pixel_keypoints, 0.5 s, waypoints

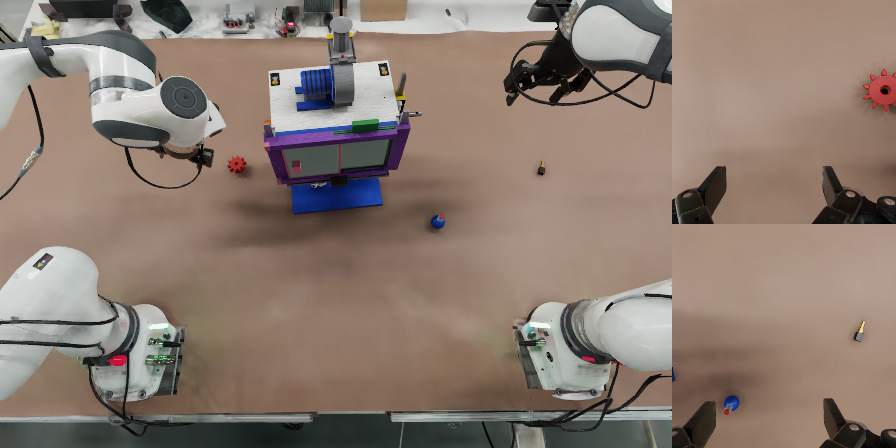R 413 -257 737, 0 35 94, 100 -1 0, 86. L -390 -160 874, -40 15 90, 90 22 36, 78. Camera 935, -1 -35 -94

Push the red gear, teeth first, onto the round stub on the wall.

R727253500666321500719320500 L375337623404385586372393617
